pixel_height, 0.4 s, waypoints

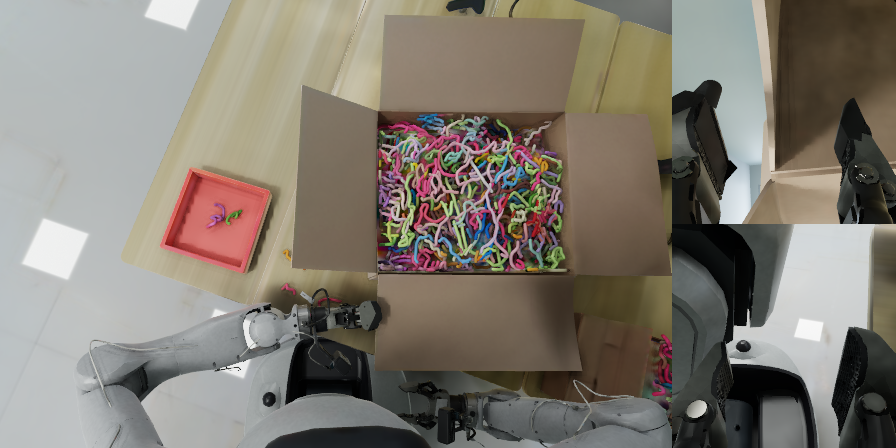R 168 1032 -259, -99 9 9, 9 0 100, 61. L 98 938 -41, 99 4 13, -5 100 7, 61. Camera 1123, 1 99 17, 100 -1 0

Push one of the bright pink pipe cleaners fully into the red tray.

R401401091500500500502 L356315215500500500501
